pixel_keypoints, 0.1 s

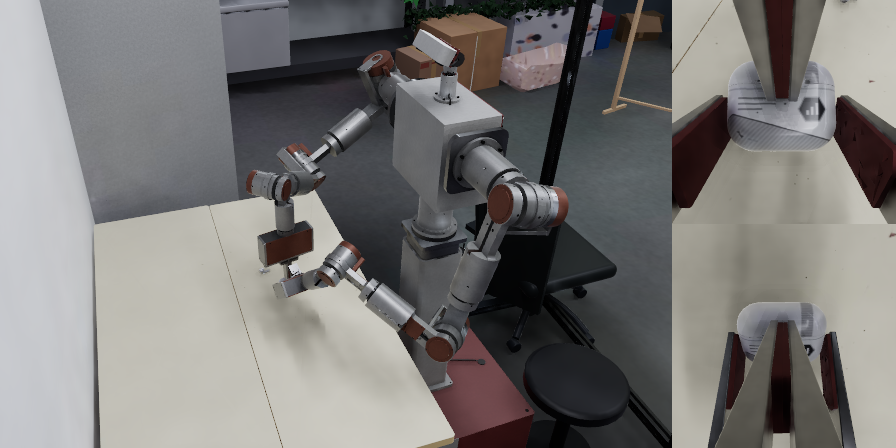R -140 148 1888, -1 80 59, 86 -29 41, 0. L -132 178 1891, -38 16 91, 86 -29 41, 53. Camera 1290, 0 -83 -56

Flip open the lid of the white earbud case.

R451533500449582501455578501 L469586501460588496451593505
